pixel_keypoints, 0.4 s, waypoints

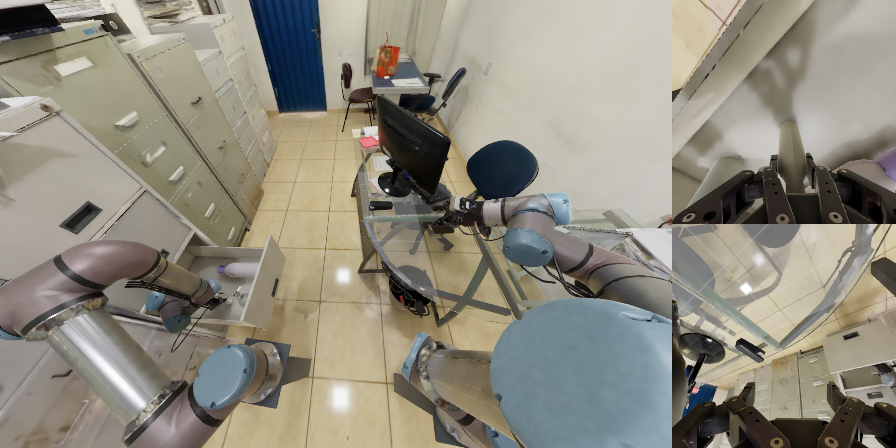R 329 -26 676, -58 2 82, -61 66 -45, 87. L -621 401 1028, 35 30 89, -67 -58 46, 36. Camera 771, -5 -59 -80

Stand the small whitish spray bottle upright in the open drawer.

R629485497597474502584505496 L367611503387607495388611511
